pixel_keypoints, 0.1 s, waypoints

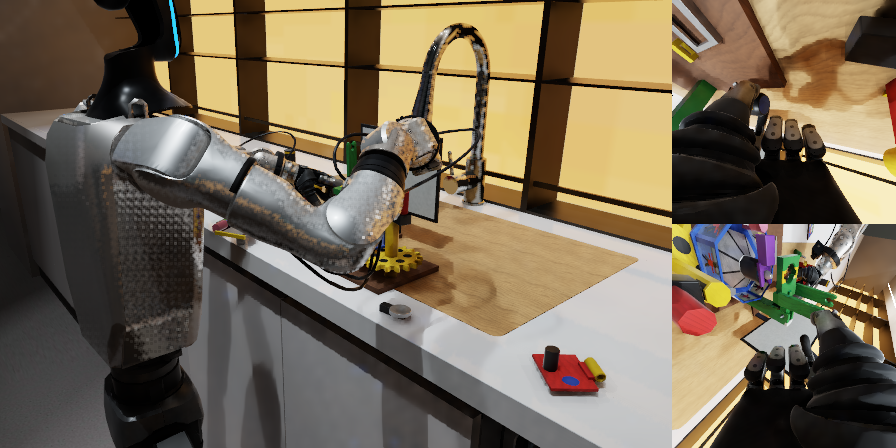R 79 -111 875, -61 10 79, -76 21 -61, 26, tips -6 -75 142, -5 -116 143, 3 -82 91, 19 -84 92, 32 -91 85. L -3 -17 1090, 35 93 -13, 88 -28 38, 20, tips -2 85 137, -1 120 139, 6 89 85, 19 95 84, 32 100 78. Camera 378, 0 -94 -33

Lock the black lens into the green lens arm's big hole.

R608361494562387500537396490t499502500i499498501 L477403500503485496495489503m500500500r500500500
